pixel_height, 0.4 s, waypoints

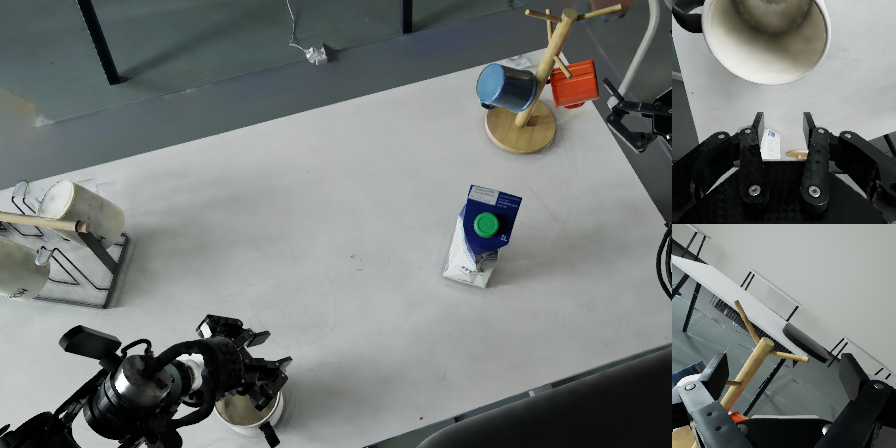R 388 626 556, -45 -5 89, 74 -57 34, 89. L -86 840 229, 46 80 39, -65 0 76, 44. Camera 963, 0 89 45, 100 0 0

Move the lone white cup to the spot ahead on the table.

L254354124500499500499
